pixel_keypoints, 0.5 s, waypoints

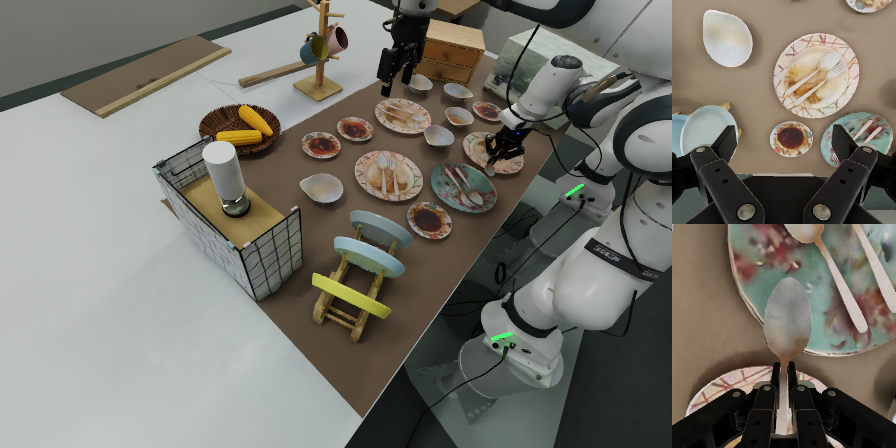R 538 -217 1042, -15 56 81, -92 -38 10, 10. L 142 -321 723, -7 63 77, 65 -56 52, 88. Camera 723, 11 -58 -81

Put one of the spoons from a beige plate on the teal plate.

R651391447635433454629433449
